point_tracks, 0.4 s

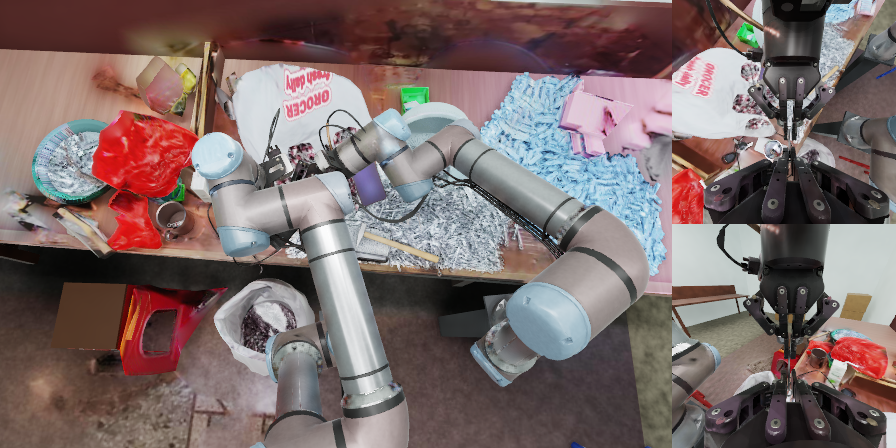R -111 -56 953, -78 50 38, -44 -87 23, 10. L -145 -47 921, 14 20 97, 44 87 -24, 6. Camera 1208, 0 -27 -96
0: (328.2, 173.5, 0.907)
1: (292.5, 206.1, 0.950)
2: (287.4, 195.6, 0.957)
10: (256.3, 189.0, 0.804)
11: (275.7, 208.4, 0.918)
12: (271.2, 199.0, 0.924)

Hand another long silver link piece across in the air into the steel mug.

0: (328.3, 173.5, 0.907)
1: (293.3, 207.9, 0.949)
2: (286.5, 193.8, 0.958)
10: (256.1, 189.1, 0.804)
11: (275.2, 207.4, 0.918)
12: (271.7, 200.0, 0.923)
